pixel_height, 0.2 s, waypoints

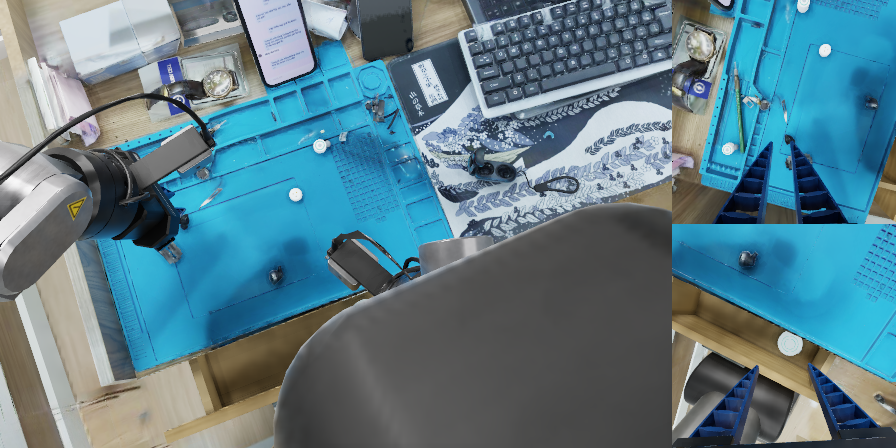R 54 850 35, -23 97 2, 66 14 74, 62. L -206 817 178, 25 95 20, 60 1 -80, 21. Camera 884, 0 98 18, 100 0 0

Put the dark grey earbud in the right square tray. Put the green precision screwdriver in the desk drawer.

R375312057500484507497 L167161063493497508499
